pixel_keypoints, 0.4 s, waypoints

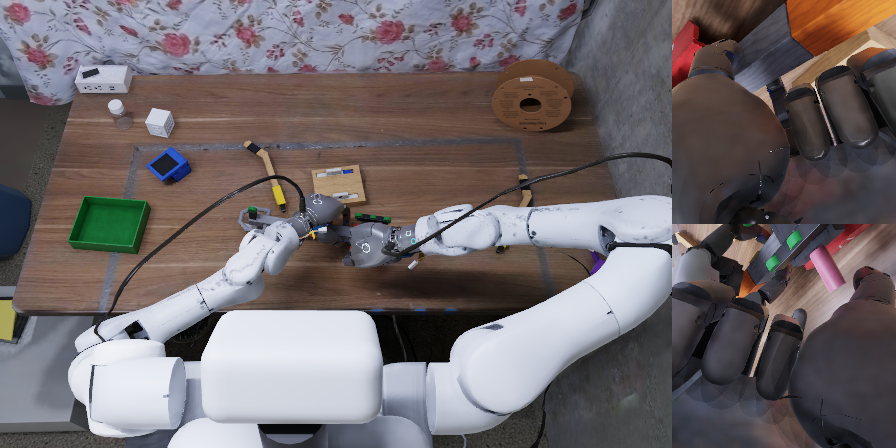R 73 69 1280, 5 0 100, 99 16 -5, 54, tips -60 -131 237, -57 -196 237, -23 -145 131, -4 -146 130, 13 -153 123. L 16 25 1377, 24 50 83, 13 -87 48, 26, tips -58 155 217, -61 193 217, -29 158 121, -10 158 117, 5 162 110. Camera 1252, 0 -50 -87

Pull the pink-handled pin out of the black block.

R533551518518543516546549517t503494499i502504500 L494477500507510496507521504t500500500i500499500
